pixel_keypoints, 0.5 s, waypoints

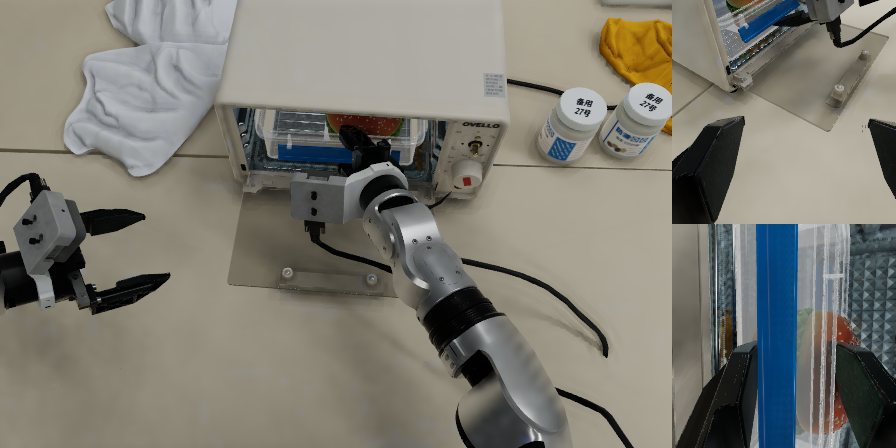R 11 -90 695, -35 -58 74, 2 -79 -61, 38. L -189 24 591, 82 -21 53, 47 78 -42, 70. Camera 654, 0 -45 -89

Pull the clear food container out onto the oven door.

R546664367497576388499515390 L178583500326588501297487498
